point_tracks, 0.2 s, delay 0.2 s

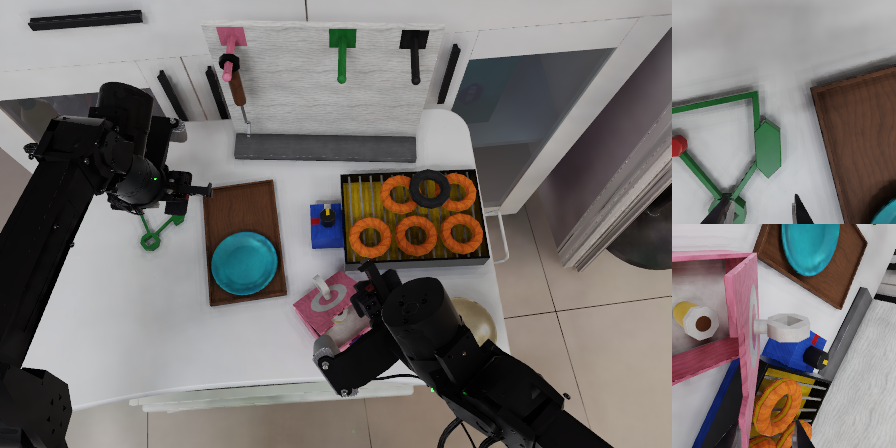R 37 88 646, -41 -26 88, -41 -80 -43, 26. L -249 -33 762, 2 18 98, 100 9 -4, 32. Camera 761, 0 -38 -93
0: (418.2, 338.5, 0.541)
1: (372.7, 308.5, 0.656)
2: (358.4, 281.1, 0.636)
10: (133.1, 180.1, 0.644)
11: (183.4, 203.3, 0.761)
12: (148.9, 200.1, 0.763)

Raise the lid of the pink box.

0: (383.0, 281.7, 0.535)
1: (351.7, 273.6, 0.654)
2: (334.4, 243.5, 0.640)
10: (133.1, 180.1, 0.644)
11: (183.3, 203.2, 0.761)
12: (149.0, 200.1, 0.763)
